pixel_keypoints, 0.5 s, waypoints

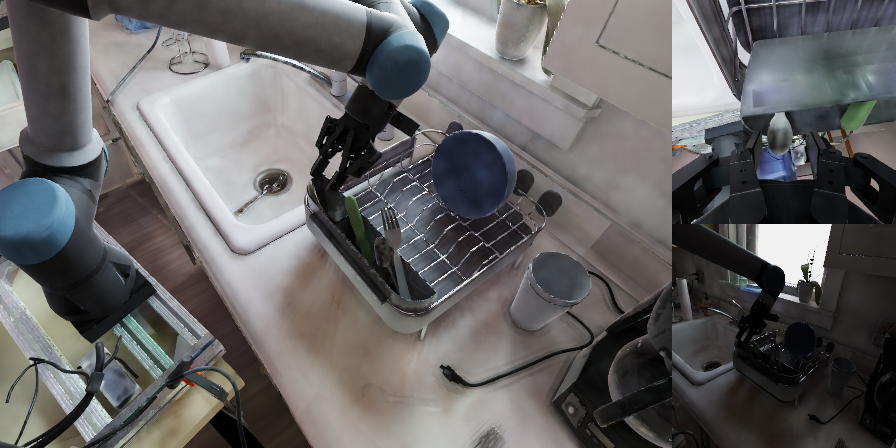R -16 -83 695, -54 80 25, 56 56 -61, 42. Camera 683, 0 -61 -79

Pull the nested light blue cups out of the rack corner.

R544298415493384443520419428
